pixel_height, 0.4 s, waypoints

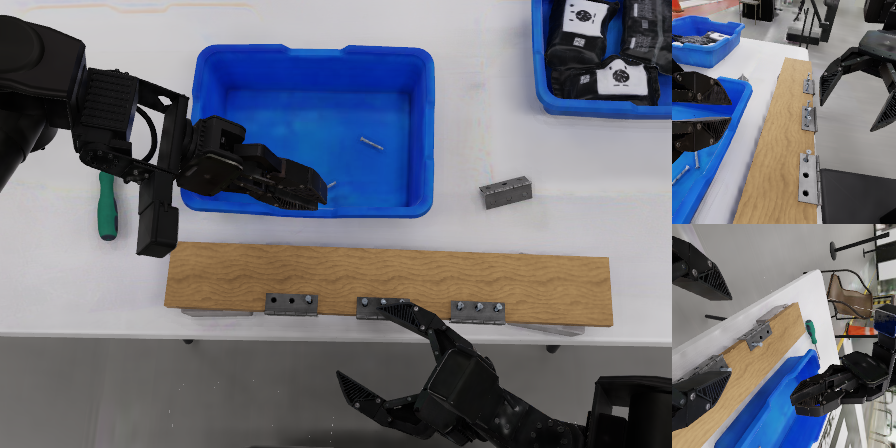R -13 756 93, -73 50 47, 54 0 84, 80. L -67 734 264, 77 62 -12, -63 76 -13, 14. Camera 854, -5 95 30, 100 5 0

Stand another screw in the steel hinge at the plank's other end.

R361343098500500500500 L323171115529531530501
